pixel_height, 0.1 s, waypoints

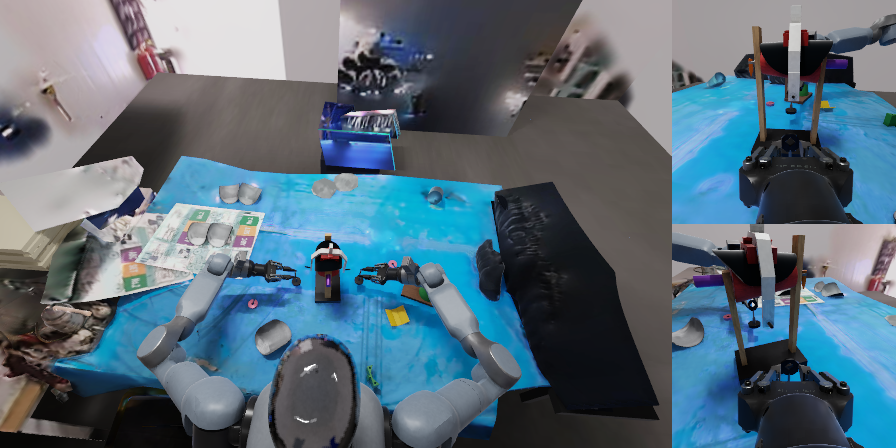R 141 1124 626, -81 50 31, 35 0 94, 28. L -138 1124 616, 93 35 8, 9 0 -100, 28. Camera 1242, 2 79 62, 100 -3 0

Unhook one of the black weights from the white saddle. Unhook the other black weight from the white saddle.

R362275102499507500489 L295275105500499500489
